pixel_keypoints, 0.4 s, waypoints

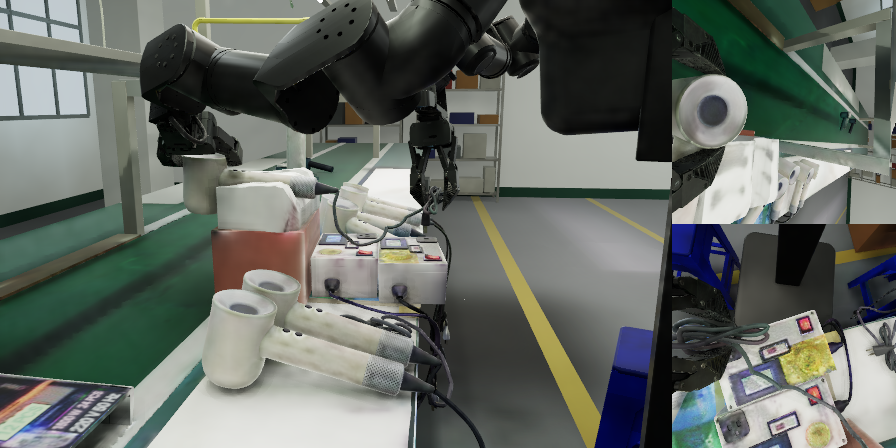R 194 -34 1094, 3 100 -1, -92 3 39, 32. L -237 -104 1032, -2 30 96, 100 -1 2, 79. Camera 339, -1 -98 -21

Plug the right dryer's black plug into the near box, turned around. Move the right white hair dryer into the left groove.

R596385498603475504593476493 L358374501389417500357416501
